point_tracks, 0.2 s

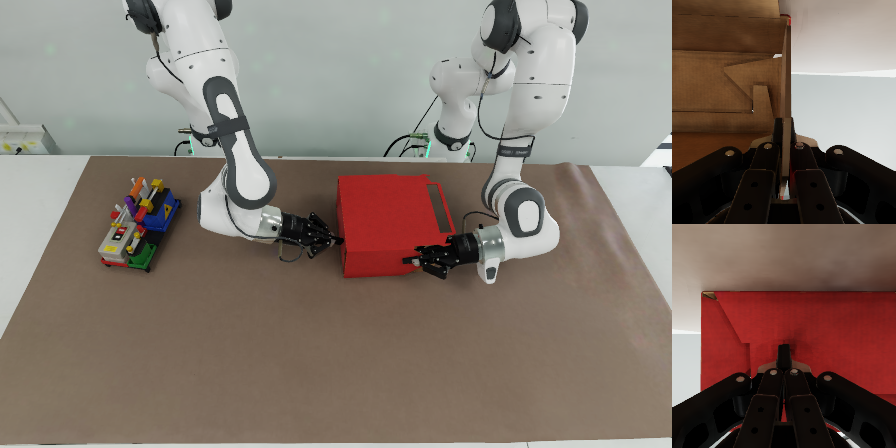R 6 43 1006, 88 22 42, -8 -80 60, 0. L 173 85 963, -98 18 7, 11 82 -57, 4. Camera 891, 4 -60 -80
0: (294.5, 230.7, 0.955)
1: (338.6, 244.2, 1.000)
2: (337.9, 237.7, 1.012)
10: (456.8, 250.4, 0.954)
11: (408.3, 263.5, 0.956)
12: (406.2, 254.9, 0.969)

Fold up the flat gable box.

0: (304.4, 229.7, 0.958)
1: (348.6, 243.1, 0.999)
2: (348.0, 236.6, 1.010)
10: (456.3, 251.7, 0.955)
11: (407.6, 263.9, 0.958)
12: (405.9, 256.7, 0.970)
